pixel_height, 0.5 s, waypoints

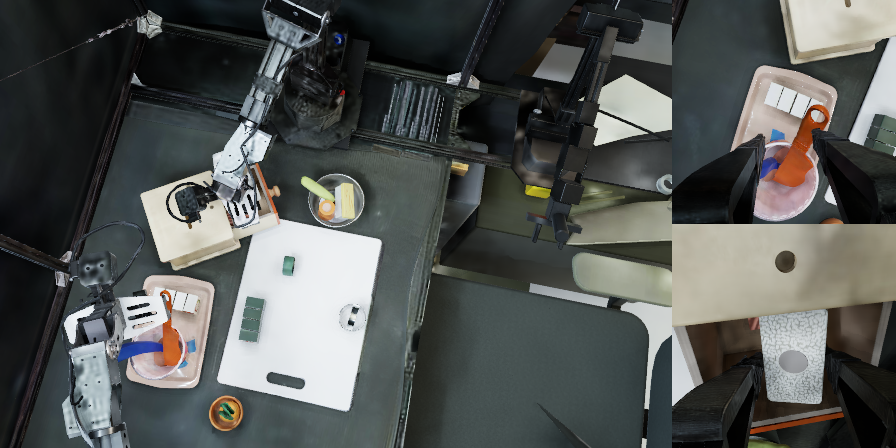R -178 1194 363, -5 99 14, -33 -15 93, 38. L -336 1025 126, -8 89 45, 97 -2 22, 29. Camera 1286, 1 97 25, 100 -1 0

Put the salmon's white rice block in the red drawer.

R249198067500499500487 L131302261500500500501
